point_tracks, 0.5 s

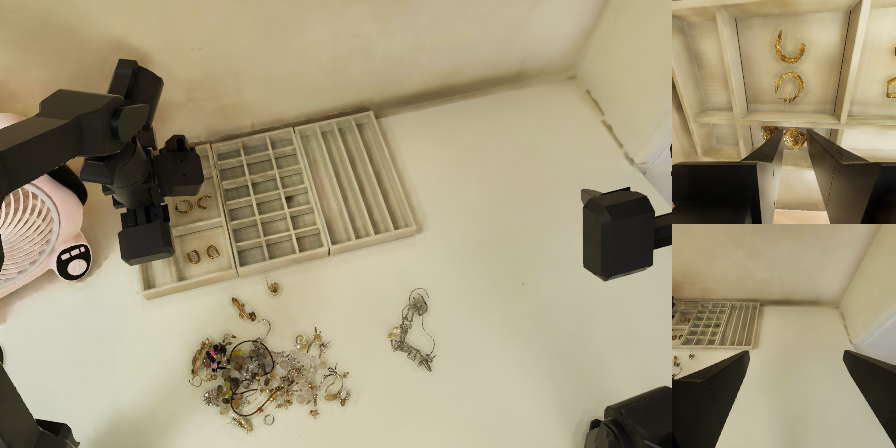R 264 -32 510, -21 -35 91, 96 -24 13, 86. L -255 -16 807, -5 36 93, 25 91 -34, 19. Camera 721, 0 -48 -88
0: (756.8, 237.9, 0.400)
1: (582.6, 201.4, 0.503)
2: (690.9, 173.5, 0.517)
10: (127.4, 174.6, 0.695)
11: (153.9, 225.2, 0.800)
12: (149.9, 200.0, 0.813)

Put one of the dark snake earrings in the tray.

0: (756.9, 238.0, 0.400)
1: (582.6, 201.5, 0.503)
2: (690.8, 173.5, 0.516)
10: (123.5, 168.1, 0.682)
11: (151.7, 225.4, 0.785)
12: (146.1, 190.0, 0.803)
